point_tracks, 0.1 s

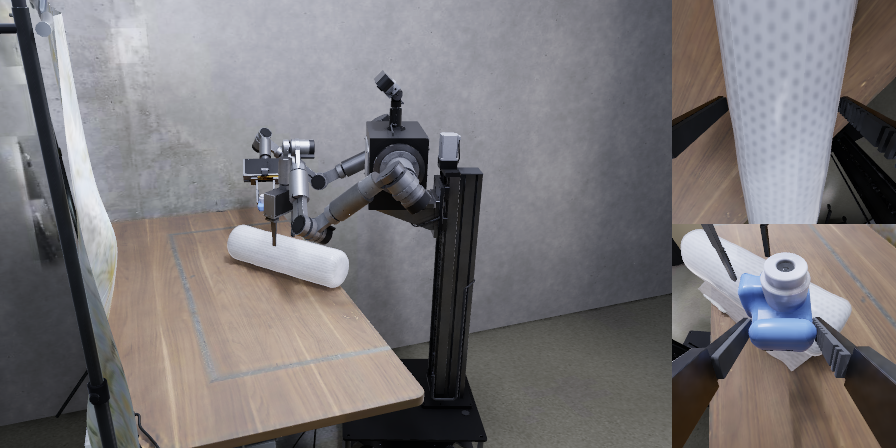R -253 -85 2125, 7 85 -52, -100 3 -8, 48. L -174 45 1966, -5 92 38, 55 -29 78, 92. Base. Head 0 46. Camera 841, 0 -94 -34
0: (265.4, 173.2, 2.187)
1: (275.1, 200.0, 2.128)
2: (256.0, 200.5, 2.122)
10: (284.5, 203.8, 1.921)
11: (294.0, 232.5, 2.010)
12: (273.1, 242.9, 1.923)
base: (0.000, 0.000, 0.000)
head: (0.000, 0.797)

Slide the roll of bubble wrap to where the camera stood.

0: (265.4, 173.2, 2.187)
1: (269.2, 200.2, 2.126)
2: (261.9, 200.4, 2.124)
10: (284.5, 204.8, 1.922)
11: (294.0, 233.4, 2.012)
12: (273.2, 243.9, 1.924)
